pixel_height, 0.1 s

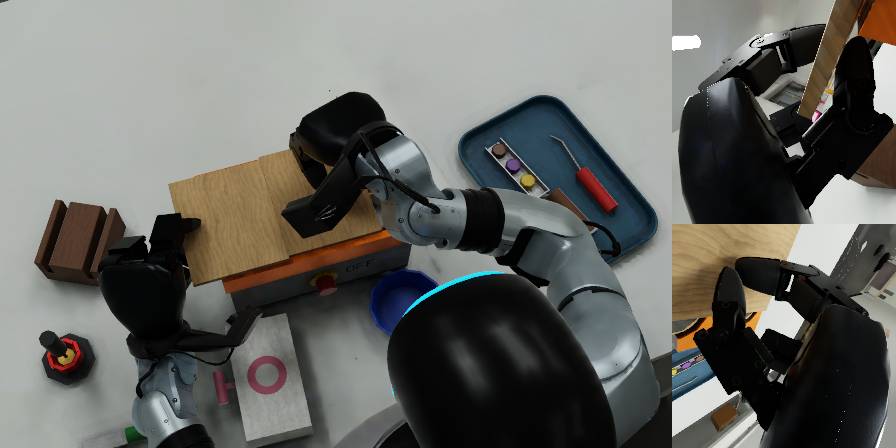R -8 812 434, 2 100 0, -72 1 70, 0, tips 14 85 126, 15 87 126, -36 41 63. L -160 829 387, 20 33 92, 6 94 -34, 8, tips 6 -82 126, 6 -92 126, -41 -45 60. Camera 950, 0 90 43, 100 0 0

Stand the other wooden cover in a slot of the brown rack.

R329184138500500500500t500500500i500500500 L185222140499501501492i500500500
